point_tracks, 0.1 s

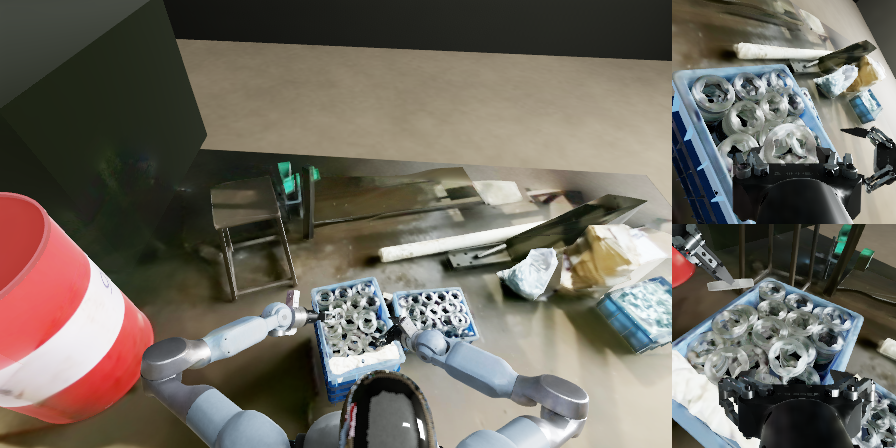R 171 409 1322, -44 7 90, 72 -57 40, 103. L -3 363 1305, 66 20 73, 76 -16 -64, 72. Camera 1782, 1 -65 -76
0: (397.3, 333.5, 1.215)
1: (368.5, 337.7, 1.298)
2: (389.3, 316.3, 1.347)
10: (313.6, 316.6, 1.217)
11: (344.2, 316.7, 1.276)
12: (326.6, 316.3, 1.334)

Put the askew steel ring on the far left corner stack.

0: (395.5, 333.7, 1.220)
1: (366.9, 337.9, 1.302)
2: (387.6, 316.6, 1.352)
10: (312.6, 315.7, 1.216)
11: (339.5, 315.3, 1.286)
12: (330.0, 315.3, 1.319)
